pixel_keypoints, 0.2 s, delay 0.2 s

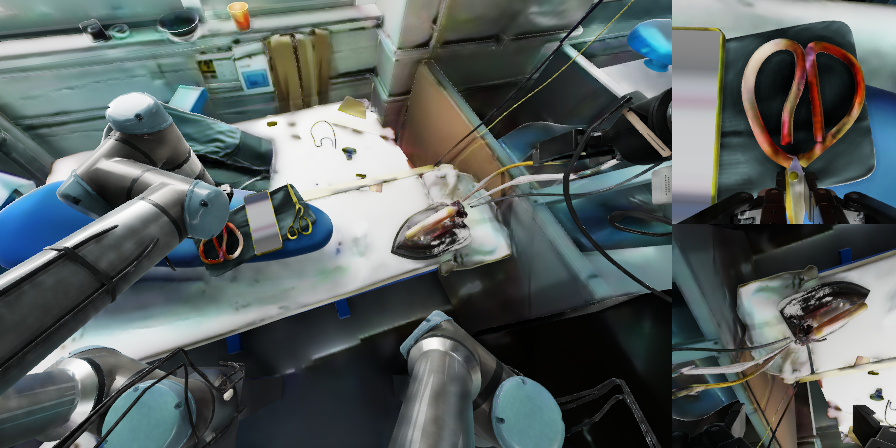R 370 -106 448, 0 2 100, -100 1 0, 87. L -297 -21 684, 1 47 88, -93 34 -17, 18. Camera 751, -1 -47 -88

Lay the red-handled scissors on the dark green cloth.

R806366500759403500691404500 L362447511379491512387487507
